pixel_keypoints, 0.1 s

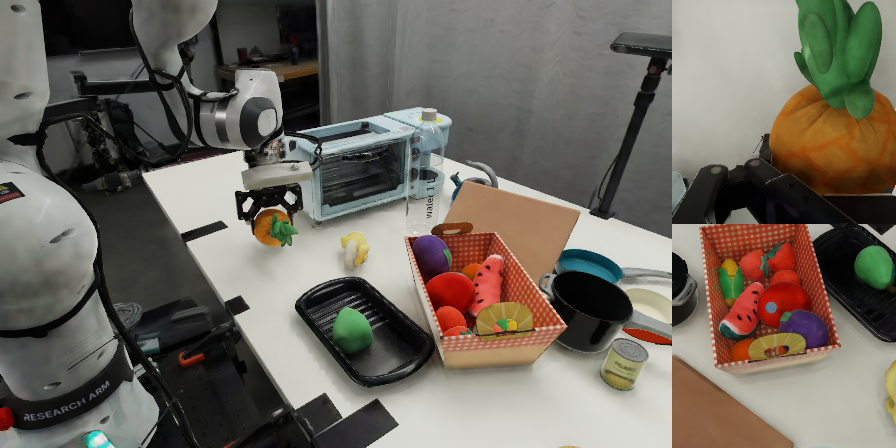R -145 13 911, 2 88 48, -94 17 -28, 81. Camera 512, -4 -87 -50

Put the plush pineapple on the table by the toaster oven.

R434444515453510509427518524
